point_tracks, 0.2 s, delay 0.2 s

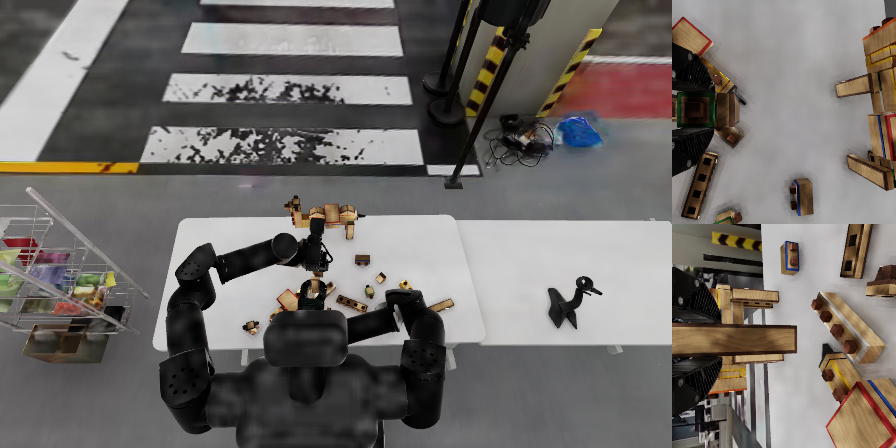R -77 221 1308, 7 -48 88, -100 -9 3, 31. L -70 160 1315, 1 30 95, 100 8 -4, 31. Camera 1429, 2 -53 -85
0: (310.7, 307.0, 1.203)
1: (321.8, 285.3, 1.308)
2: (308.0, 283.9, 1.309)
10: (314.8, 260.8, 1.201)
11: (323.9, 268.2, 1.314)
12: (310.1, 267.0, 1.316)

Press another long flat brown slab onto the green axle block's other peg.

0: (311.2, 305.6, 1.205)
1: (320.4, 284.0, 1.310)
2: (310.4, 283.0, 1.311)
10: (314.8, 260.9, 1.201)
11: (321.9, 268.1, 1.315)
12: (312.1, 267.2, 1.316)
